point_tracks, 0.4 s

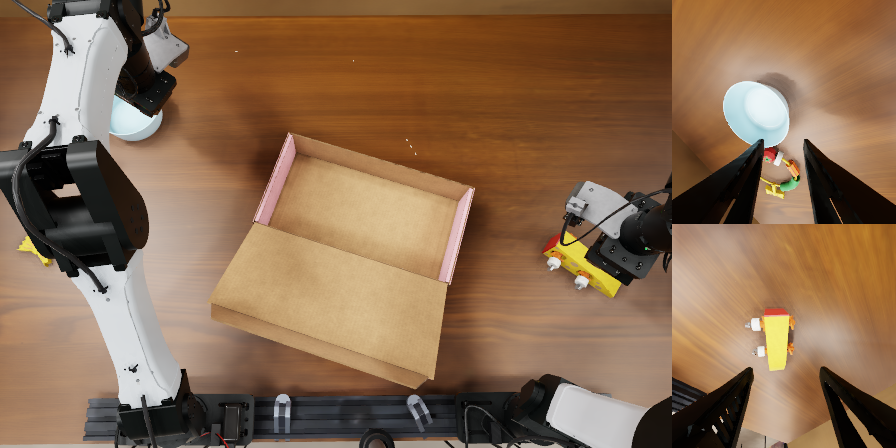R 408 29 700, 8 17 98, 59 -80 9, 68. L -318 -205 777, -21 16 96, 84 53 10, 42. Camera 788, 0 -30 -95
0: (654.6, 231.1, 0.582)
1: (591.3, 267.1, 0.696)
2: (622.8, 219.8, 0.704)
10: (130.7, 66.4, 0.661)
11: (162.1, 111.3, 0.780)
12: (129.5, 90.8, 0.774)

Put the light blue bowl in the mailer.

0: (653.2, 234.1, 0.584)
1: (589.5, 270.2, 0.698)
2: (621.1, 223.4, 0.707)
10: (130.5, 66.4, 0.661)
11: (162.1, 111.4, 0.780)
12: (129.2, 90.7, 0.774)
